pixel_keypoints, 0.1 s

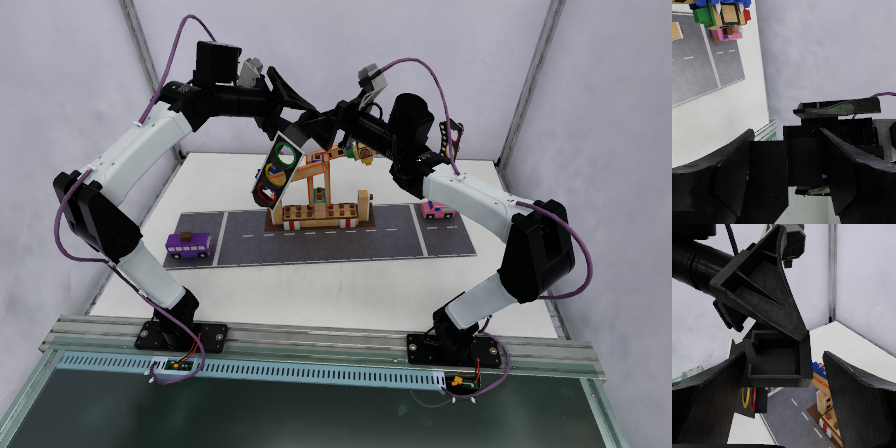R -39 -212 803, -83 -52 19, 48 -49 73, 69. L -68 -223 830, 79 -12 60, 43 -57 -69, 58. Camera 819, -1 -73 -69

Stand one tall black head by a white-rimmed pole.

R531386498468354495493333500 L415338500471332518465351483
